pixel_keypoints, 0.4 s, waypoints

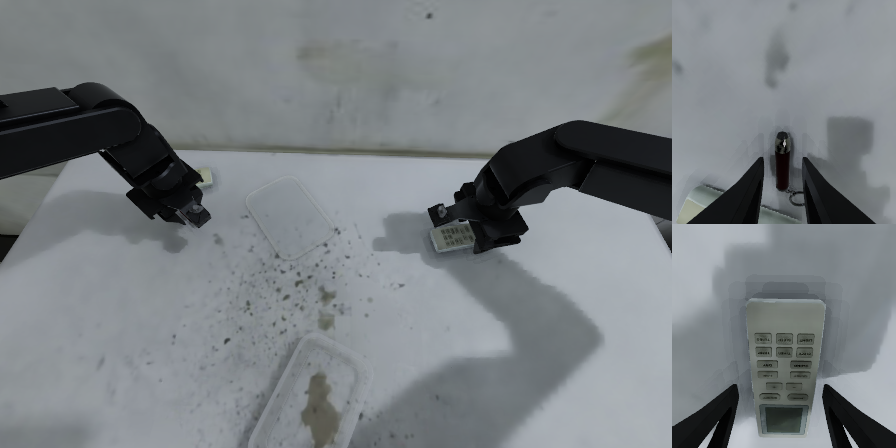R 246 17 541, 1 51 86, -19 -85 50, 65. L -278 -18 560, 0 50 87, -64 66 -38, 29. Base. Camera 500, 1 -50 -86

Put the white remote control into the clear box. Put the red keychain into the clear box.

R663458515644547511624484515 L323428517343501514367474516 B500500500
